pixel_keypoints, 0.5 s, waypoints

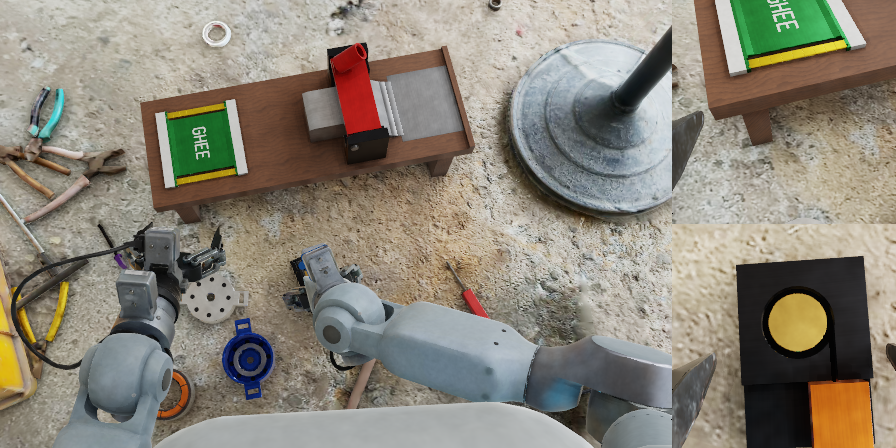R -33 100 1190, -17 -9 98, 92 -38 12, 92. L -230 2 1021, 5 -59 80, 100 6 -2, 101. Camera 1197, 0 -29 -96

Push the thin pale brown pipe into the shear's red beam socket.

R493605511455604510511567509
